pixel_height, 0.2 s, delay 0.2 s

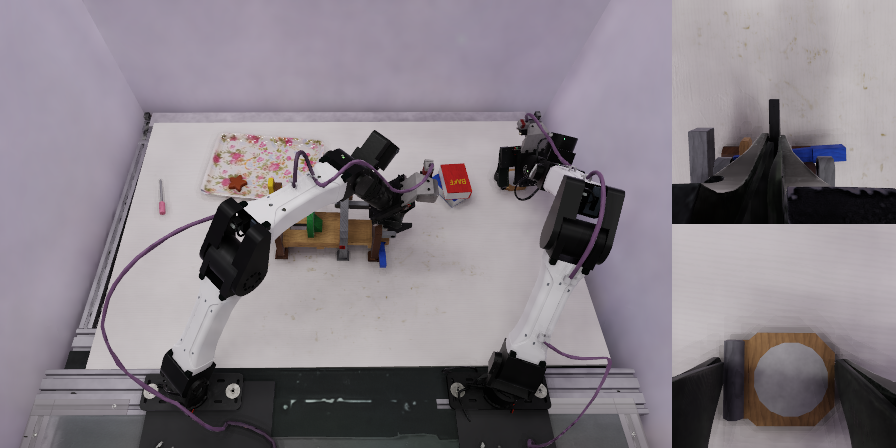R 472 931 736, -10 64 76, 99 0 13, 78. L 143 834 524, 71 71 -3, -3 -1 -100, 7. Camera 952, 0 85 53, 100 0 0

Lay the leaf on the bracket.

R513174021500500500459 L398222119499500502516
